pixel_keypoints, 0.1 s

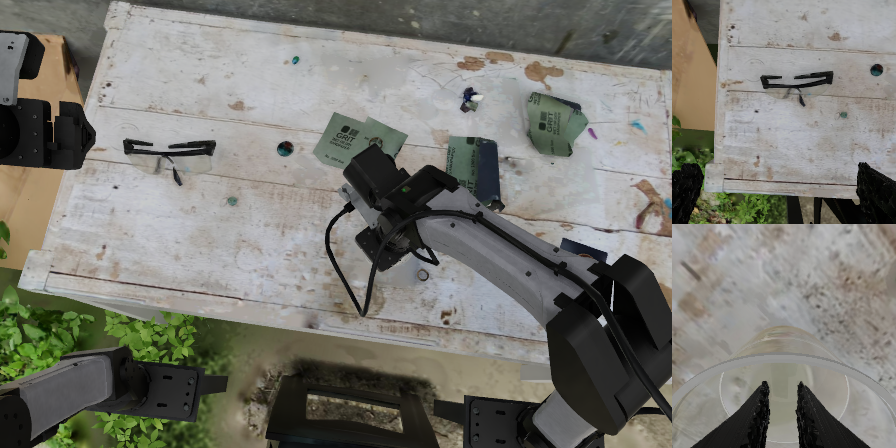R 80 37 796, -6 25 97, 78 -59 20, 18. L -328 -103 556, 3 -16 99, 100 9 -2, 94. Camera 806, 1 -30 -95

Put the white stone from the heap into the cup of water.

R563503496540538497556520496 L138359500263371500165358500
